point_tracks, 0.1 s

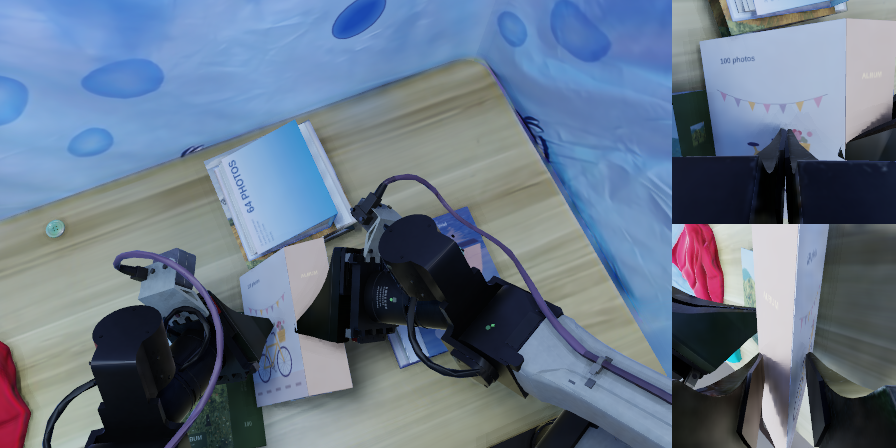R -25 115 642, -78 2 62, 62 10 78, 32. L -90 121 654, 37 -47 80, 80 -27 -54, 0. Camera 762, -1 -32 -95
0: (402.3, 331.9, 0.568)
1: (300.0, 322.4, 0.622)
2: (328.8, 320.5, 0.663)
10: (204.2, 397.0, 0.558)
11: (267.0, 322.9, 0.648)
12: (254.9, 325.7, 0.659)

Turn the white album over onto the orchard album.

0: (402.1, 331.1, 0.568)
1: (308.6, 320.1, 0.633)
2: (319.4, 319.4, 0.649)
10: (204.2, 396.9, 0.558)
11: (266.9, 322.8, 0.648)
12: (254.8, 325.6, 0.659)
